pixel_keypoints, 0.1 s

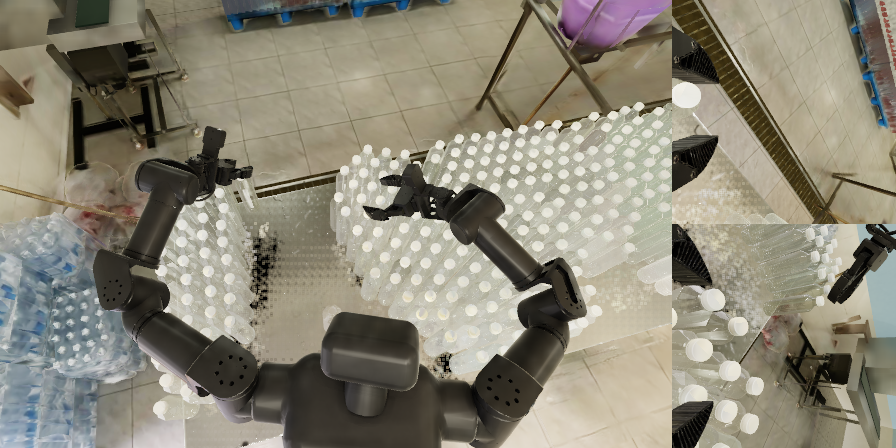R 104 -90 1089, -76 -16 63, 50 -77 40, 105. L -304 -182 1136, 26 -25 93, 92 34 -16, 50. Camera 1196, 1 -46 -89

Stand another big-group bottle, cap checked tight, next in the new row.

R568463500525477502542436498 L399422500427420500410411499
